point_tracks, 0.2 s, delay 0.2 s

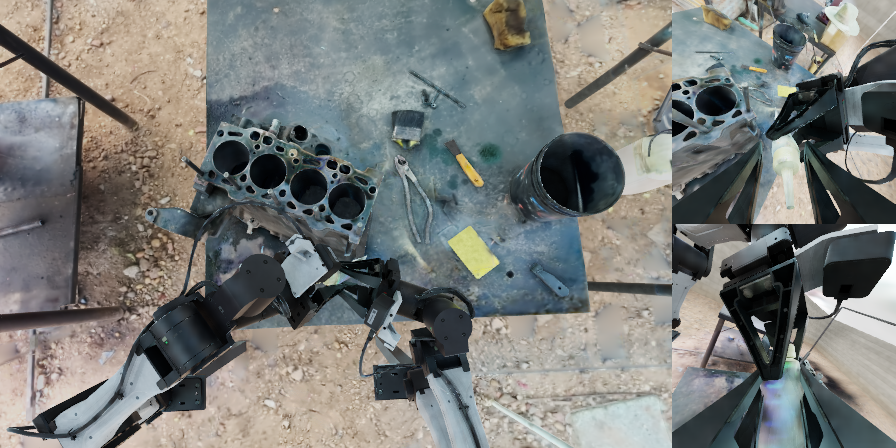R 3 87 628, -94 -32 -6, 32 -86 -39, 35. L -10 86 617, 74 -15 66, 52 75 -41, 45. Camera 981, 0 -17 -99
0: (405.8, 299.2, 0.635)
1: (332.7, 289.9, 0.639)
2: (343.3, 263.0, 0.617)
10: (266.6, 297.2, 0.538)
11: (340.5, 293.3, 0.604)
12: (319.7, 260.9, 0.631)

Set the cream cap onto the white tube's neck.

0: (406.0, 297.5, 0.637)
1: (334.4, 283.9, 0.639)
2: (343.4, 262.8, 0.621)
10: (223.6, 311.1, 0.495)
11: (309.1, 305.1, 0.560)
12: (287.0, 268.9, 0.588)
